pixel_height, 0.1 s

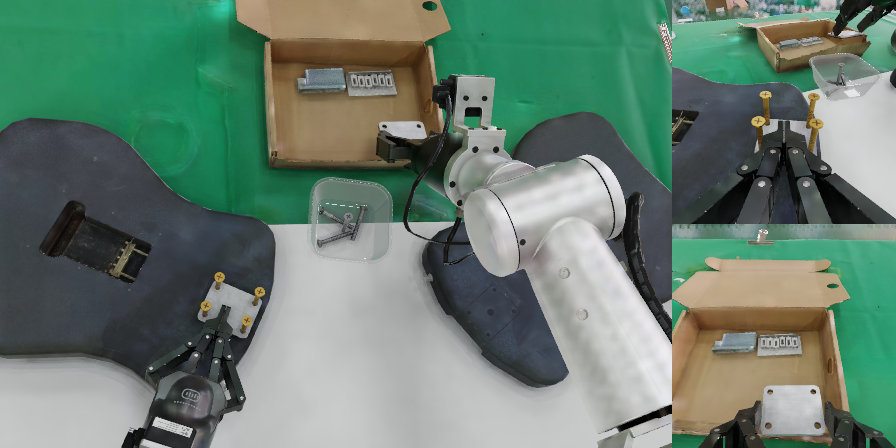R 246 807 450, -8 80 60, 99 2 10, 65. L 13 808 193, 26 34 90, 96 0 -28, 0. Camera 885, 17 92 36, 98 -18 0

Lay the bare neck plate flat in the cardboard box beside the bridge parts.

R391131052499505498486
